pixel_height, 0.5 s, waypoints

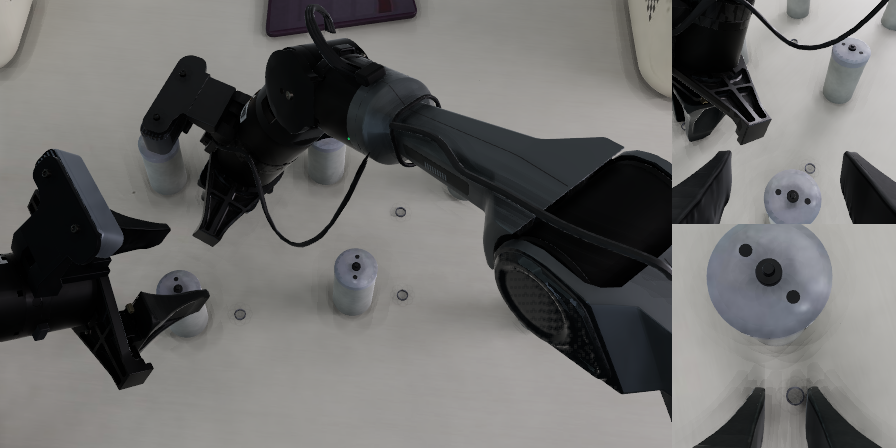R -85 686 397, -40 91 15, 36 1 93, 24. L -109 599 271, 70 57 42, 52 0 -86, 61. Camera 701, 3 89 46, 100 -3 0

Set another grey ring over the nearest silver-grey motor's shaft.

R241163044501576501501 L169269101500500500501
